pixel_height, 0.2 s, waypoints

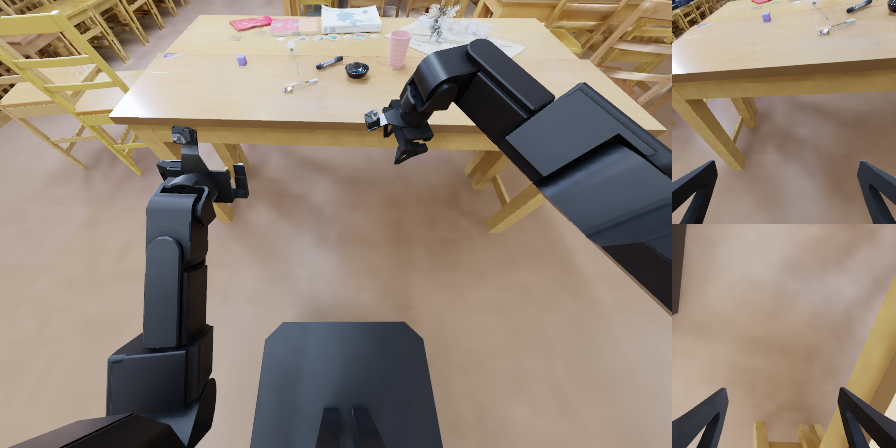R 137 359 421, -20 97 17, -25 -21 94, 77. L -258 337 336, -11 37 92, 99 14 6, 99. Base. Camera 437, -1 87 50, 100 1 0

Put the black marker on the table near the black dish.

R392141089498487489499 L214165112501500500500 B500500500
